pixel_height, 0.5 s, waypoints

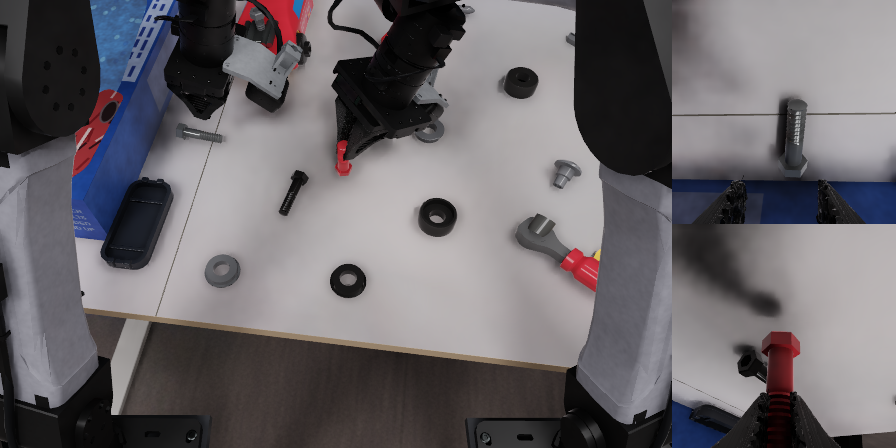R 11 489 412, -42 90 -11, 57 16 -81, 12. L -166 488 489, -23 97 7, -18 3 -98, 36. Camera 555, -1 85 53, 100 1 0

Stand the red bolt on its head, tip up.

R355177061478511504488 L205105065497501501501
